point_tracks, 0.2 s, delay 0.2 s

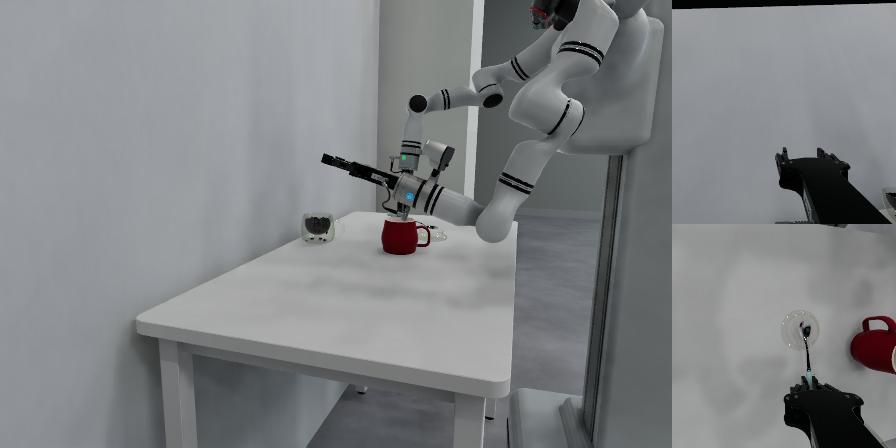R 192 -23 1431, -14 99 5, -37 -1 -93, 11. L -2 -125 964, -89 -36 29, 33 -5 94, 62. Camera 307, 0 -98 -19
0: (407.0, 175.9, 1.425)
1: (402.2, 216.4, 1.445)
2: (399.6, 216.2, 1.417)
10: (390.7, 181.3, 0.930)
11: (341.6, 162.7, 1.003)
12: (328.1, 159.9, 0.926)

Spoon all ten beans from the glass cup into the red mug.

0: (411.3, 173.6, 1.447)
1: (405.6, 213.3, 1.466)
2: (402.4, 213.0, 1.450)
